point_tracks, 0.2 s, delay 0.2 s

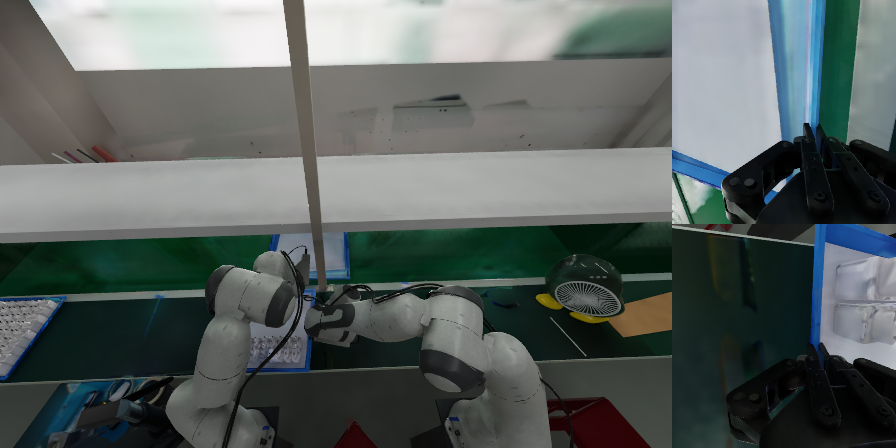R -101 467 1075, -45 69 56, -89 -33 -32, 7. L -219 271 1294, -1 36 93, -1 93 -36, 7. Camera 1142, -1 -69 -72
0: (323.9, 322.6, 1.008)
1: (314.6, 337.0, 1.079)
2: (308.6, 335.8, 1.071)
10: (288.4, 274.0, 1.182)
11: (292.1, 281.0, 1.289)
12: (292.5, 275.5, 1.299)

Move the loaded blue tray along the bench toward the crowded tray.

0: (320.9, 326.2, 1.013)
1: (311.4, 340.7, 1.083)
2: (307.0, 339.8, 1.076)
10: (289.1, 273.9, 1.184)
11: (292.5, 280.0, 1.293)
12: (292.8, 275.9, 1.300)
